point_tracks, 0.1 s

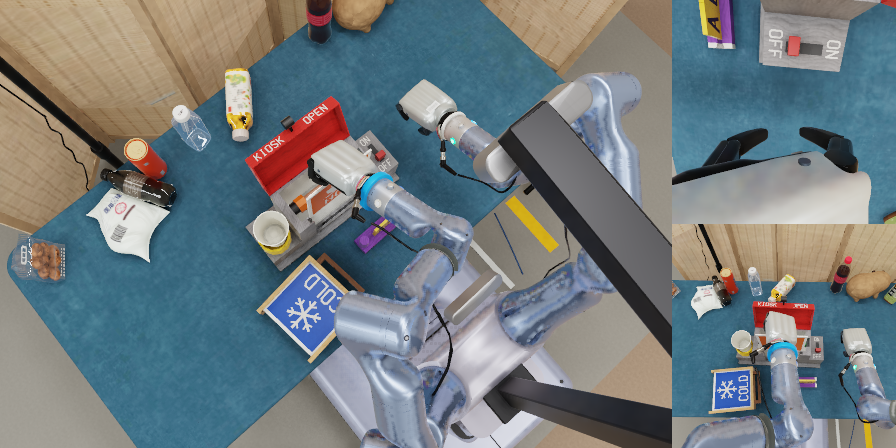R 176 -228 1202, 0 22 98, -69 -71 15, 32, tips -2 74 130, 0 128 137, -11 89 83, -29 88 79, -49 93 78. L 6 -91 1036, -4 17 99, -62 -77 10, 3, tips 7 80 130, 10 109 135, 16 85 84, 33 86 78, 51 92 73. Camera 1292, 1 -22 -98
0: (422.1, 100.2, 1.085)
1: (421.8, 131.5, 1.198)
2: (405.3, 115.9, 1.206)
3: (-0.002, 0.074, 0.130)
4: (0.000, 0.128, 0.137)
5: (-0.011, 0.089, 0.083)
6: (-0.029, 0.088, 0.079)
7: (-0.049, 0.093, 0.078)
10: (342.3, 160.2, 0.917)
11: (335.3, 173.2, 1.037)
12: (342.7, 182.1, 1.035)
13: (0.007, 0.080, 0.130)
14: (0.010, 0.109, 0.135)
15: (0.016, 0.085, 0.084)
16: (0.033, 0.086, 0.078)
17: (0.051, 0.092, 0.073)

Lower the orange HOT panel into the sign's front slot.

0: (422.2, 100.1, 1.085)
1: (421.6, 131.2, 1.198)
2: (405.7, 116.2, 1.206)
4: (0.000, 0.129, 0.137)
6: (-0.029, 0.088, 0.080)
10: (341.9, 160.8, 0.922)
11: (335.9, 174.8, 1.041)
12: (342.2, 182.6, 1.039)
